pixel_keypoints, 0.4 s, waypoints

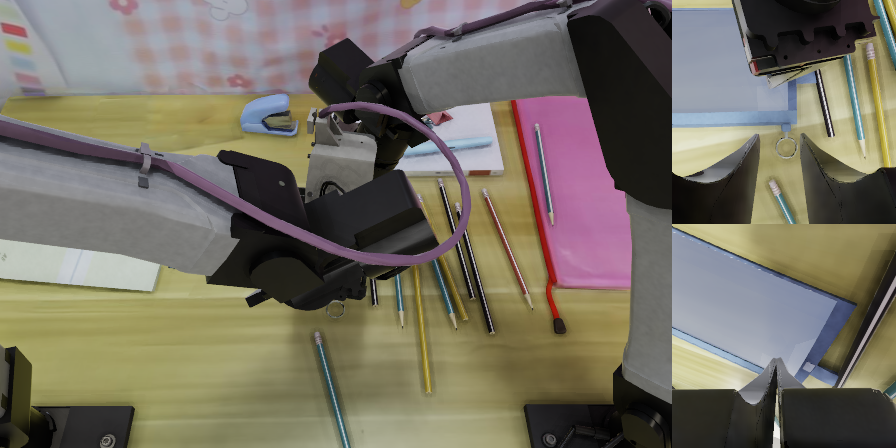R -2 29 682, -35 61 71, 93 16 33, 0. L -3 43 604, 12 -15 98, 98 14 -10, 30. Camera 590, 0 -58 -82

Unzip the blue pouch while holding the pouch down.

R543461531503553529518556527 L480609507515568507476559505
